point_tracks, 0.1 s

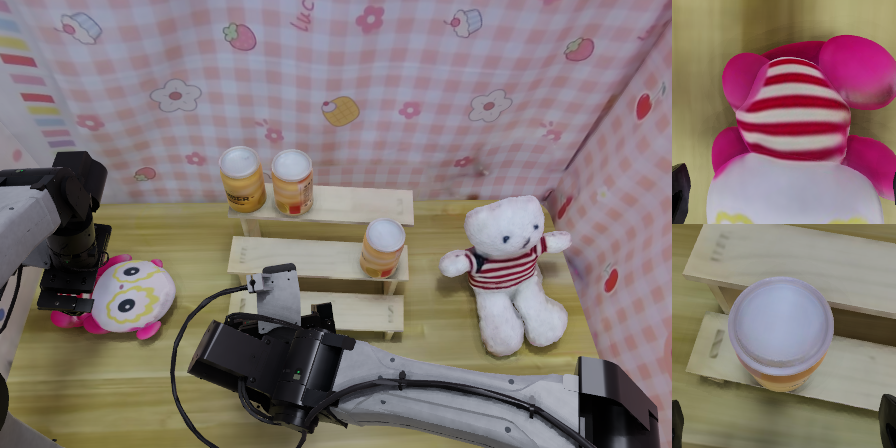R -80 135 624, -16 -20 97, 98 -16 13, 94. L -410 94 694, -36 54 77, -8 -83 55, 98. Camera 758, 4 -54 -84
0: (284.3, 359.2, 0.508)
1: (241.1, 325.1, 0.616)
2: (319.4, 310.4, 0.631)
10: (73.2, 245.3, 0.602)
11: (90.1, 250.6, 0.727)
12: (71.8, 317.3, 0.662)

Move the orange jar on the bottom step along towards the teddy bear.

0: (284.5, 358.5, 0.510)
1: (241.2, 324.8, 0.618)
2: (319.2, 309.7, 0.633)
10: (73.2, 245.5, 0.602)
11: (90.0, 250.8, 0.727)
12: (71.7, 317.6, 0.662)
